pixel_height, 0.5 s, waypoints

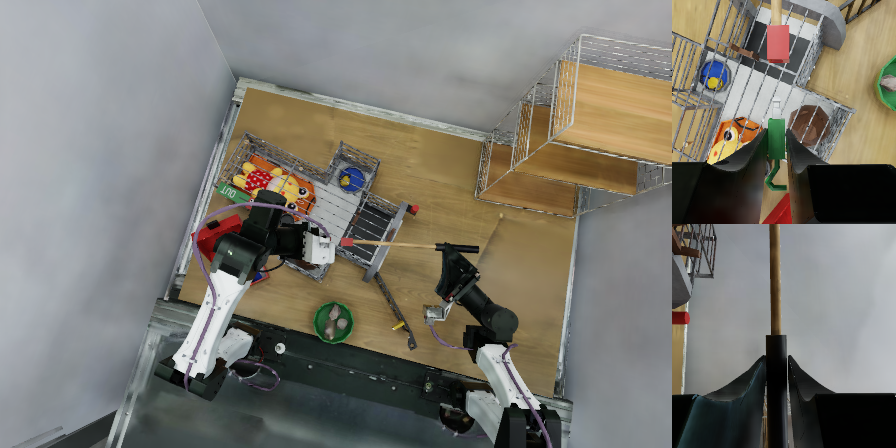R 265 880 111, -70 -12 71, -1 -98 -18, 18. L -52 865 135, 72 69 11, -6 22 -97, 14. Camera 1117, 0 98 19, 100 0 0

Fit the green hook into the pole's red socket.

R447250237500500500482 L319241250496501498486
